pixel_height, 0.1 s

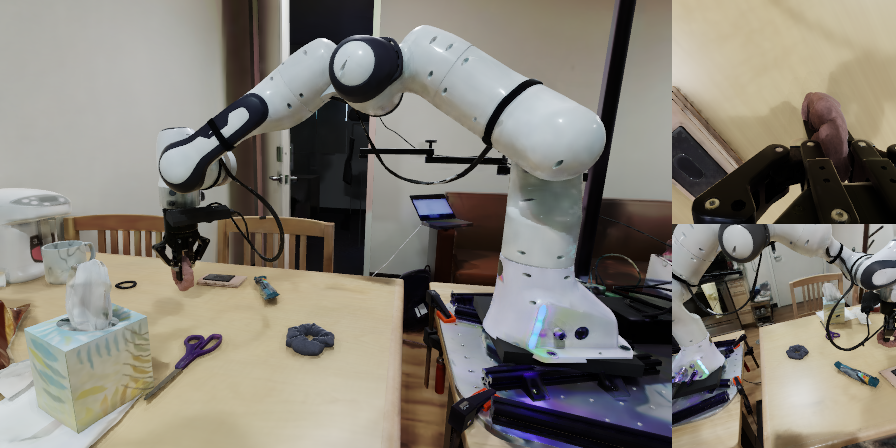R -369 318 828, -2 100 0, -69 -1 -73, 17. Camera 387, 0 22 98, 100 -2 0

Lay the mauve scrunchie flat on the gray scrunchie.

R204275081500509497483
